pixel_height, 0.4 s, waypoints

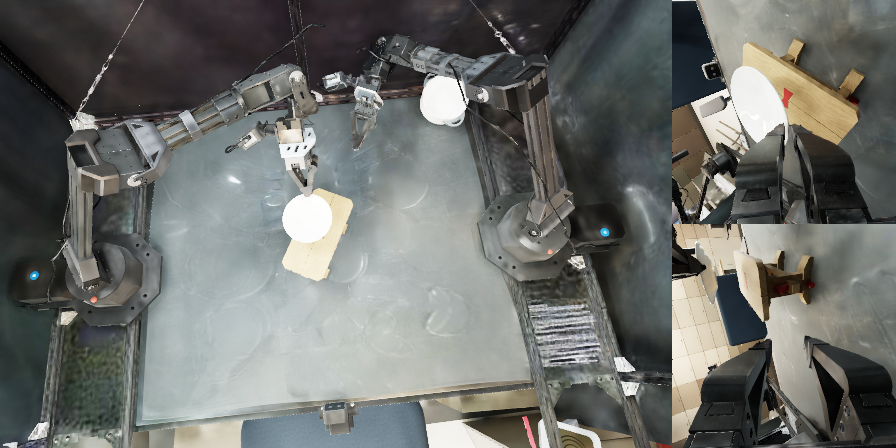R 33 804 452, -33 38 -86, 14 93 35, 28. L -68 741 315, 6 76 -65, 4 65 76, 4. Camera 923, -1 95 31, 100 2 0

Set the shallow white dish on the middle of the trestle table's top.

R356145118500500500501 L315199158492493505496
